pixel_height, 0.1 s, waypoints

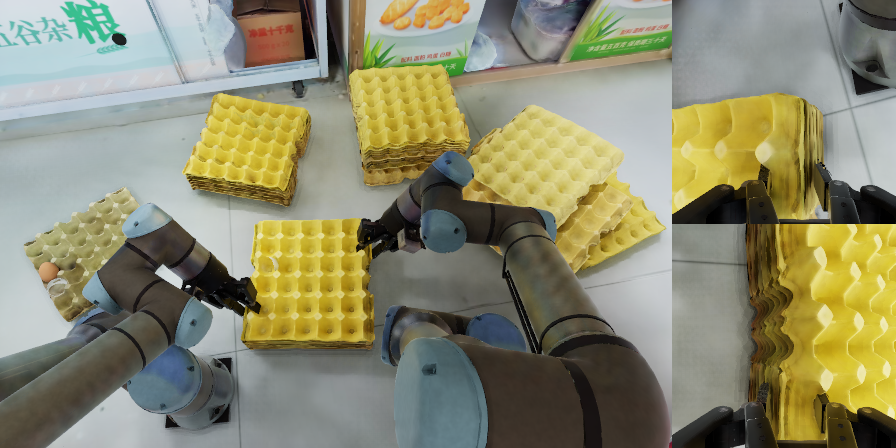R 63 862 420, -50 85 -13, -86 -50 3, 40. L -212 873 278, 48 84 -27, -87 50 1, 41. Camera 962, -1 87 50, 100 1 0

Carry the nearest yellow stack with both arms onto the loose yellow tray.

R368247114500500500460 L247307103501501500460
